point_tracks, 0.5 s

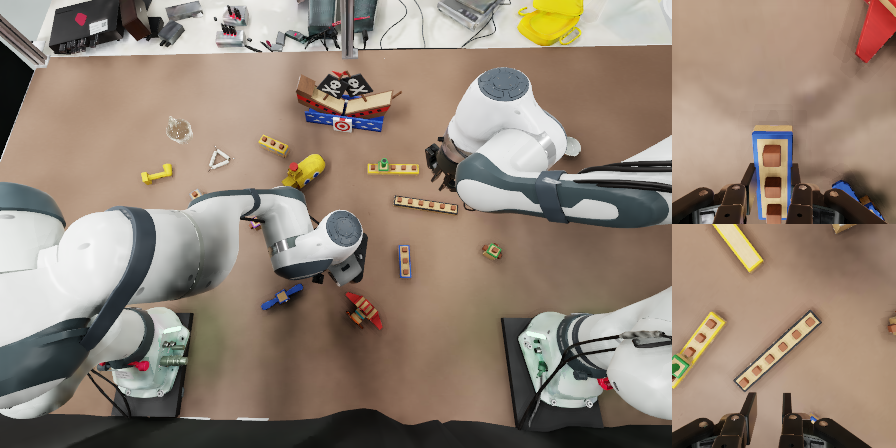R 258 -105 813, 4 29 96, 60 76 -26, 24. L -53 108 914, -19 29 94, -15 94 -32, 31. Camera 946, -4 -32 -95
0: (454.5, 158.4, 0.698)
1: (433.7, 175.4, 0.819)
2: (445.8, 188.3, 0.807)
10: (324.0, 253.8, 0.802)
11: (315.6, 271.5, 0.906)
12: (318.7, 253.8, 0.923)

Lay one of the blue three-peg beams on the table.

0: (457.0, 151.2, 0.701)
1: (436.2, 170.4, 0.821)
2: (448.6, 183.1, 0.808)
10: (326.8, 250.0, 0.817)
11: (318.2, 261.6, 0.926)
12: (319.5, 254.7, 0.932)
